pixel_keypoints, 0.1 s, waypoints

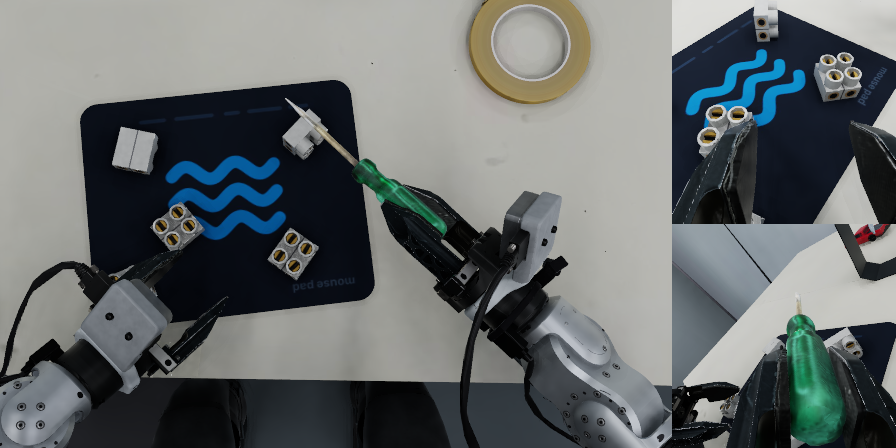R 54 -16 624, -73 -68 12, 54 -46 70, 23. L -121 50 669, 61 -57 56, 71 70 -7, 51. Camera 728, 4 -14 -99

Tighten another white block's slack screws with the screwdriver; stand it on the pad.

R680625500560479513572462487 L316753504442635506373555505
